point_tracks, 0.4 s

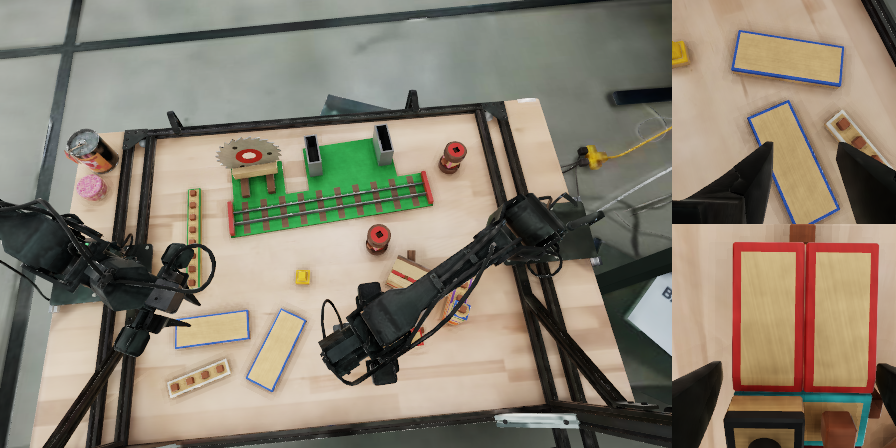R 80 227 801, 2 36 93, -14 -92 36, 79. L -260 157 695, 48 52 70, -32 85 -41, 33. Camera 890, -2 -36 -93
0: (380.2, 328.9, 0.689)
1: (379.7, 361.0, 0.783)
2: (371.1, 311.2, 0.819)
10: (130.9, 284.8, 0.611)
11: (181.5, 327.4, 0.684)
12: (195.8, 298.7, 0.707)

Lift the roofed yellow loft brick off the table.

0: (379.9, 329.1, 0.693)
1: (377.0, 346.5, 0.797)
2: (373.4, 325.2, 0.813)
10: (130.8, 284.7, 0.611)
11: (181.4, 327.4, 0.684)
12: (195.7, 298.6, 0.707)
